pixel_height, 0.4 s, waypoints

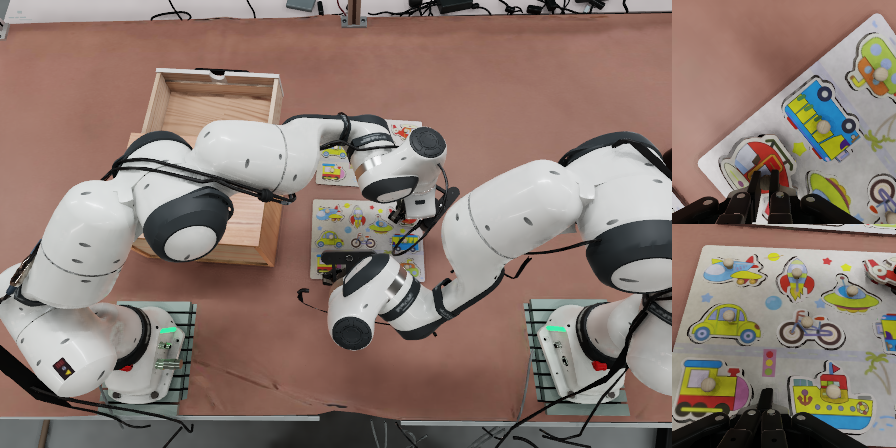R 11 1021 216, 0 86 52, 100 0 0, 0. L 160 1009 362, 1 100 -5, -64 -3 -76, 12. Camera 1041, -2 95 31, 100 2 0

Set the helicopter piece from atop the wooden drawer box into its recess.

R348272004497501500500 L405211035504505502488
